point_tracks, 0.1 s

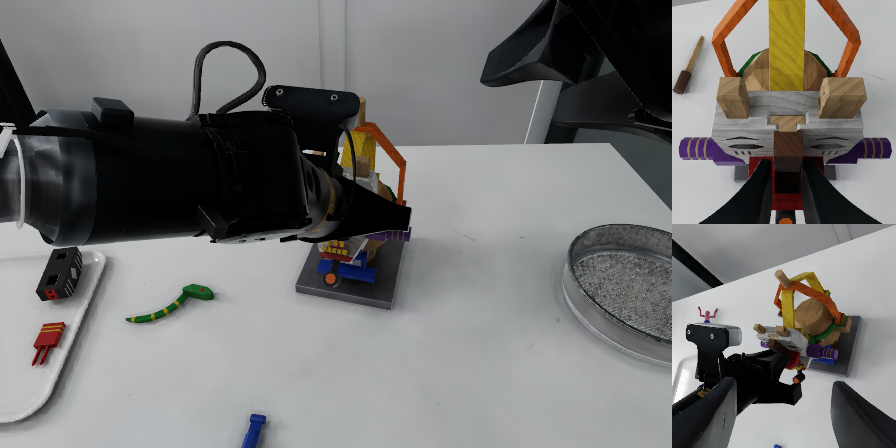R 122 -83 271, -38 -4 92, 87 33 37, 50. L -3 -13 471, 20 6 98, 97 16 -20, 16. Camera 470, -1 -76 -65
0: (816.2, -0.8, 0.160)
1: (499.1, 56.0, 0.258)
2: (582.5, 108.8, 0.284)
10: (301.2, 197.3, 0.354)
11: (349.8, 214.0, 0.468)
12: (316.2, 208.7, 0.475)

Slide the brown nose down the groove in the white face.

0: (816.0, -1.2, 0.160)
1: (499.2, 55.8, 0.259)
2: (582.6, 108.5, 0.284)
10: (297.6, 195.4, 0.345)
11: (354.4, 213.9, 0.457)
12: (307.5, 206.6, 0.467)
